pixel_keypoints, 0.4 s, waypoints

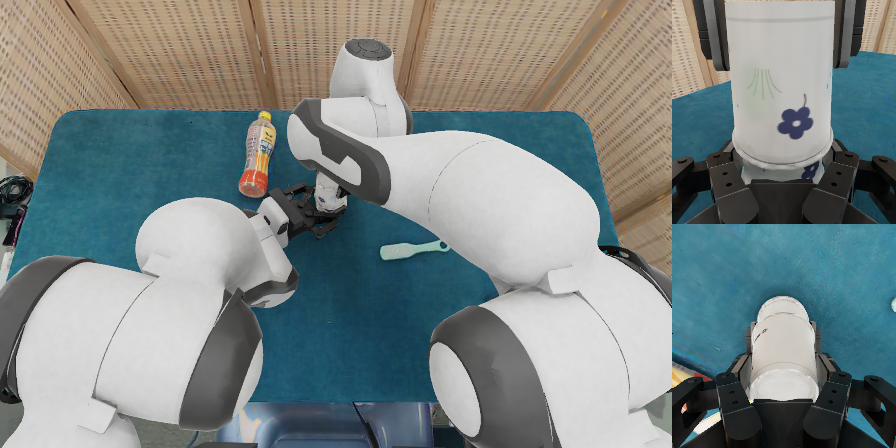R -10 -91 861, -17 50 85, 62 72 -30, 59. L -11 -59 938, 75 -44 50, 62 73 -29, 65. Camera 889, 0 -37 -93

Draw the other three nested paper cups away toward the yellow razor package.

R506381500483417501508458499 L453496500507482498484443499
